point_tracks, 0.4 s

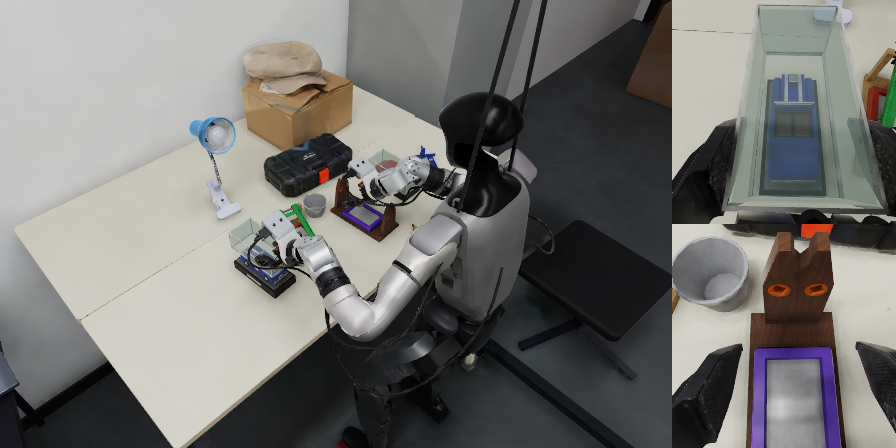R 51 -74 1355, -51 17 84, 68 -53 52, 78. L -151 60 1144, -61 1 79, 67 -52 53, 68. Camera 961, 0 -71 -71
0: (381.0, 186.1, 1.254)
1: (342.7, 205.6, 1.329)
2: (366.5, 187.6, 1.380)
10: (298.7, 252.5, 1.049)
11: (283.6, 240.0, 1.167)
12: (254.8, 261.3, 1.121)

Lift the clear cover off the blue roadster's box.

0: (380.9, 186.1, 1.254)
1: (342.7, 205.6, 1.330)
2: (366.5, 187.5, 1.380)
10: (275.6, 262.0, 1.007)
11: (255.8, 251.7, 1.114)
12: (239.2, 263.2, 1.090)
